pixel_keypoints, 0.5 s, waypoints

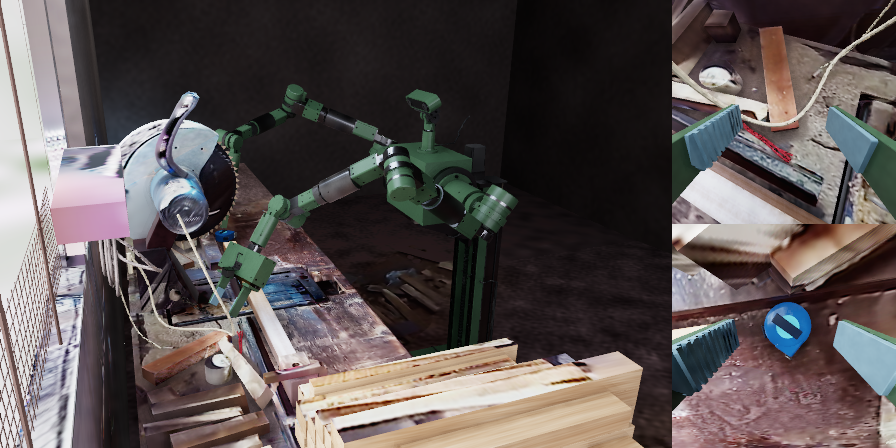R -401 -14 2108, -21 93 29, -20 -33 92, 84. L -275 201 1457, -45 88 -15, -67 -22 71, 82. Base. Head 0 28. Camera 787, 0 -94 -34

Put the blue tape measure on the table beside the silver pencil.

R394446500389502498388486502 L384583475348640467377662471 B500500499 E500499
